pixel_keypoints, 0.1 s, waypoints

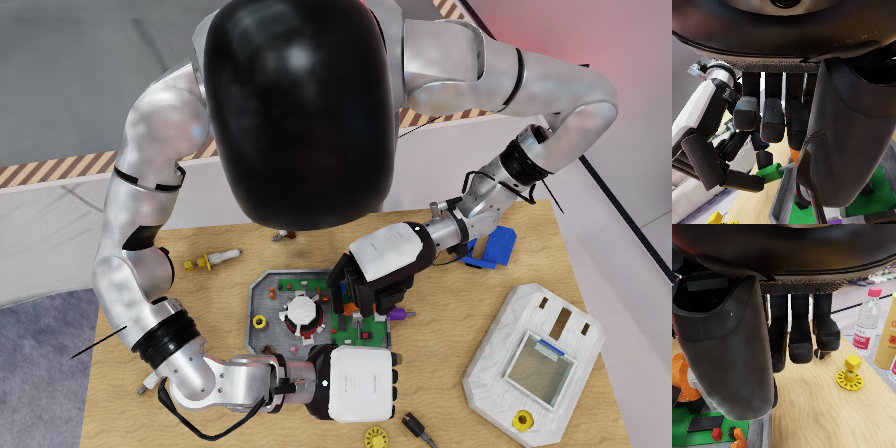R 39 212 628, 2 15 99, 100 -2 -1, 13, tips 4 96 210, -9 156 198, -14 78 131, -32 80 122, -51 87 115. L 40 136 649, -19 62 76, 98 6 20, 50, tips -54 -80 191, -71 -184 184, -50 -79 119, -66 -79 108, -83 -84 96. Camera 895, 0 -40 -92

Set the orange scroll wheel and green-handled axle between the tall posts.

R531730500519704500532704500t500500500i500500500m500500500r500500500 L544567510538628504510627512t500501500i500500500r500500500l500500500
